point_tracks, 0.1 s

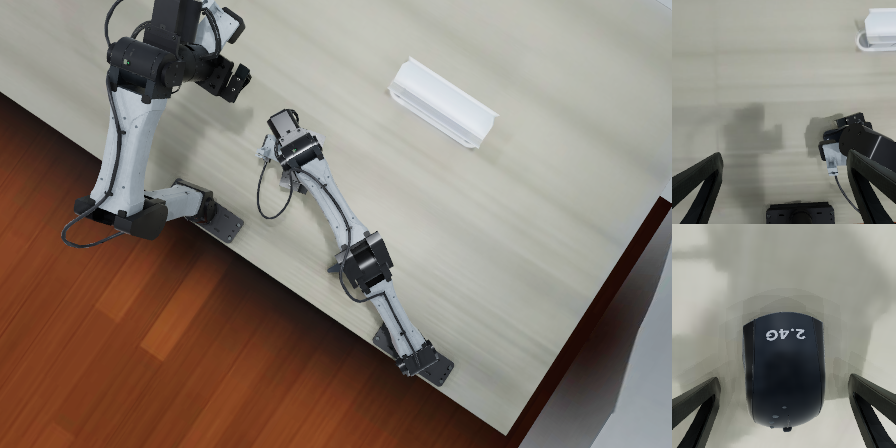R -82 -152 1143, -6 -5 100, 33 -94 -3, 98. L -208 -299 855, 27 -31 91, 82 57 -4, 98. Camera 1157, 0 -5 -100
0: (302.2, 158.6, 1.023)
1: (295.2, 185.5, 1.145)
2: (310.6, 140.4, 1.141)
10: (188.4, 63.4, 0.746)
11: (250.1, 81.5, 0.853)
12: (198.8, 45.9, 0.858)

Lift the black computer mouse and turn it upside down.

0: (302.6, 158.7, 1.025)
1: (295.7, 185.6, 1.147)
2: (310.8, 140.5, 1.143)
